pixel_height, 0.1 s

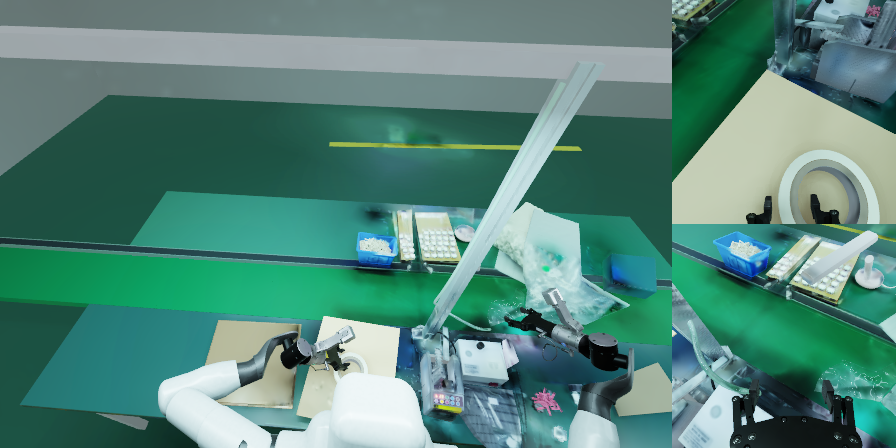R 635 970 473, -36 61 71, 90 1 44, 71. L 39 1132 385, 61 76 22, 35 -1 -94, 46. Camera 1248, 1 73 68, 100 -1 0

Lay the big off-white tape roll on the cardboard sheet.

L340353158501500500501
